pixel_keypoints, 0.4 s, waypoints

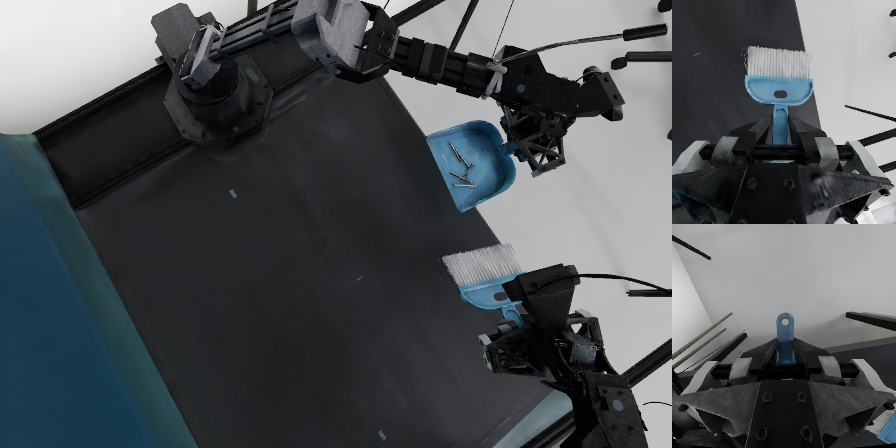R 339 -147 741, 17 10 98, 37 92 -15, 22. L 282 155 624, 1 -11 99, 96 -27 -4, 24. Camera 792, 0 -18 -98

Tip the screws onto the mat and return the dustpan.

R701384463669411468674425472 L746739485701677490690685487
